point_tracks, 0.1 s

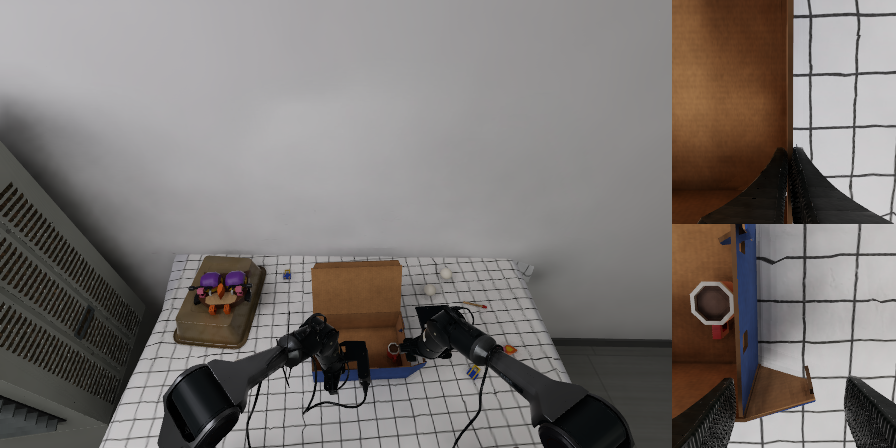R 225 339 816, -1 60 80, 100 -5 5, 59. L 4 379 810, 17 67 72, 4 73 -68, 3. Camera 936, 0 -69 -73
0: (434.0, 340.0, 0.720)
1: (407.1, 355.1, 0.814)
2: (436.9, 352.8, 0.818)
10: (329.2, 353.2, 0.723)
11: (337.9, 375.0, 0.802)
12: (337.5, 365.9, 0.817)

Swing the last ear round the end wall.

0: (430.2, 344.0, 0.717)
1: (404.4, 354.0, 0.819)
2: (435.6, 357.3, 0.812)
10: (329.1, 354.8, 0.730)
11: (337.1, 376.2, 0.809)
12: (336.8, 368.2, 0.823)
